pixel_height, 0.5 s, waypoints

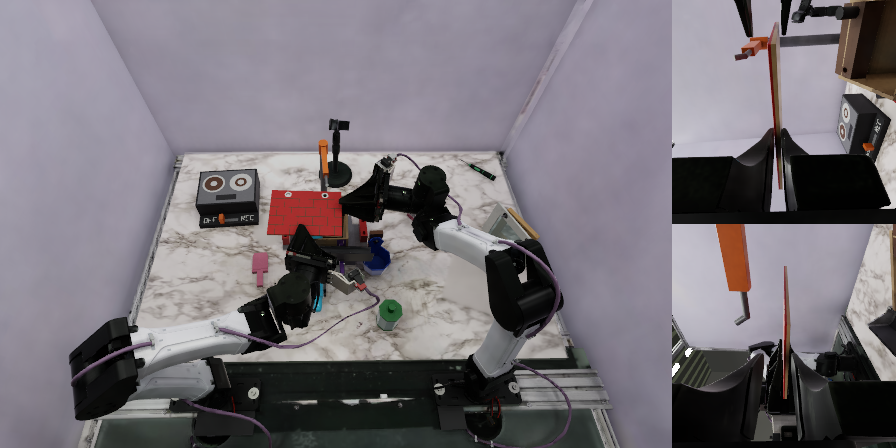R 32 666 505, -99 -4 16, -4 100 3, 26. L -57 672 429, 24 1 97, -3 100 0, 5. Camera 954, 1 83 56, 100 -2 0

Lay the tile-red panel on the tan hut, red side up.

R340206275497500500501 L304232283500500500495
